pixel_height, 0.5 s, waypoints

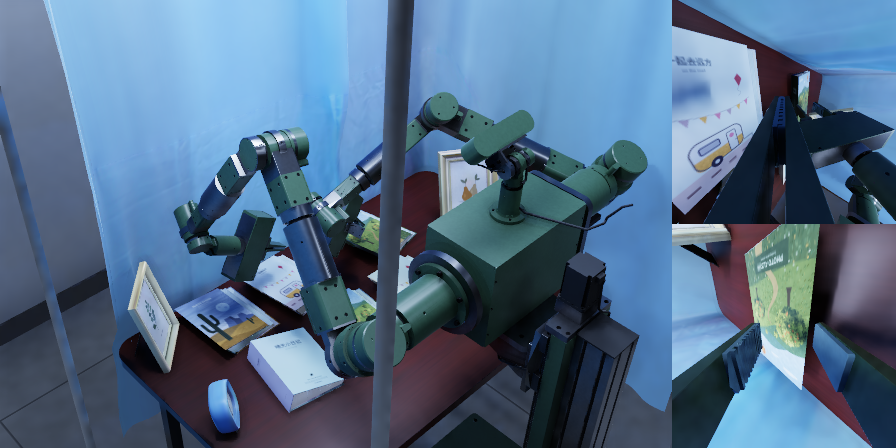R 45 1426 1722, 35 76 55, -42 65 -63, 48. L -134 1377 1615, 52 56 65, 35 -83 44, 0. Camera 1496, 0 63 78, 100 0 0

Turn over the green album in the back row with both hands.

R359240032503501497498 L278246119500500499500
